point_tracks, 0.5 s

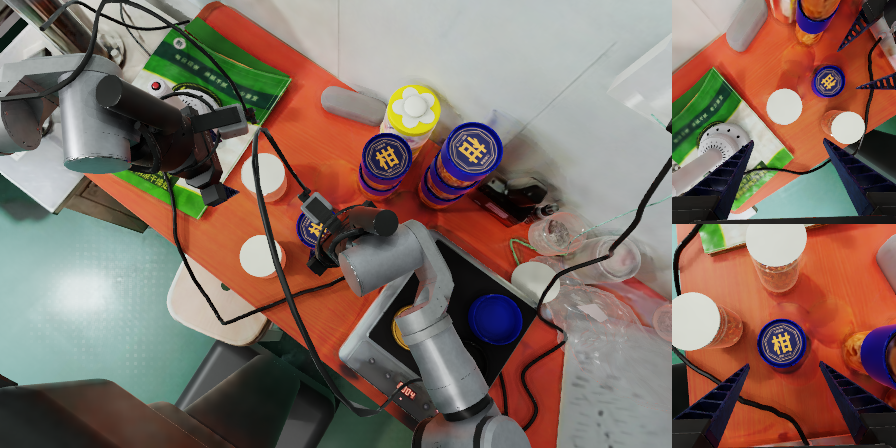R -11 16 815, -35 -14 93, 68 -72 15, 103. L -197 -105 720, 32 6 95, 35 92 -17, 103. Camera 885, 0 -18 -98
0: (353.6, 242.3, 0.704)
1: (309.9, 253.8, 0.806)
2: (350.9, 210.3, 0.824)
10: (181.3, 150.2, 0.606)
11: (237.3, 196.5, 0.709)
12: (216.5, 135.6, 0.730)

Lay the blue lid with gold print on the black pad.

0: (350.6, 240.5, 0.705)
1: (308.5, 253.4, 0.808)
2: (348.4, 208.8, 0.825)
10: (181.2, 150.4, 0.606)
11: (237.3, 196.7, 0.709)
12: (216.5, 135.6, 0.730)
